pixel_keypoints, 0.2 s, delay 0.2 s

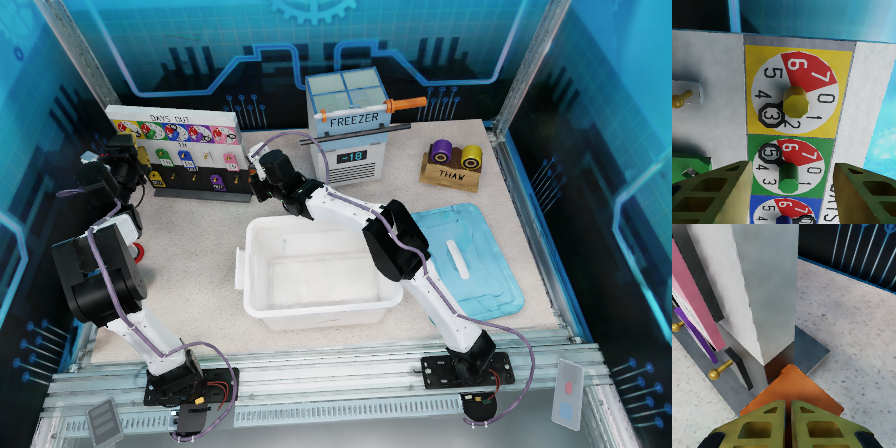R -208 -128 1064, -58 -31 75, 76 -55 35, 0. L -470 -190 944, 3 -85 53, -6 -53 -85, 41. Camera 945, 0 -53 -85

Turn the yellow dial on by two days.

R444446502420433503426427503 L277439502290364500303394506
